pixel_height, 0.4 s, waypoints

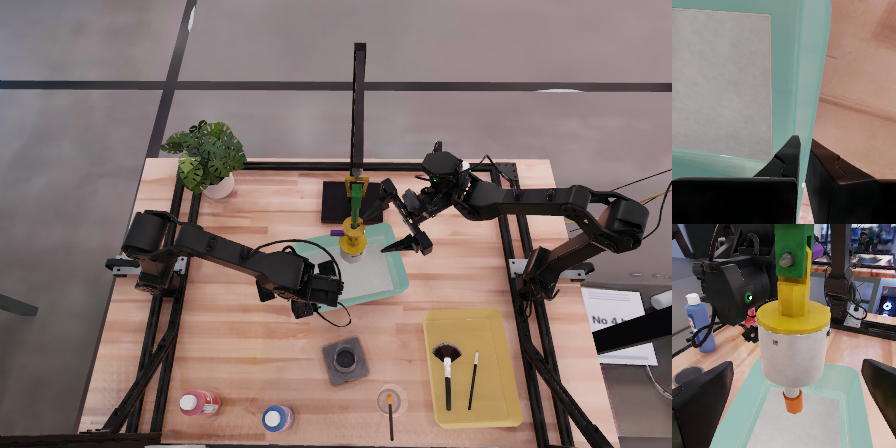R 77 800 355, -88 20 -44, -45 1 89, 79. L -96 953 304, 4 93 36, -97 13 -22, 2. Camera 1025, -1 90 43, 100 1 0

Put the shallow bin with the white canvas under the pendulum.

R376233225500500500501 L303281048500501499498
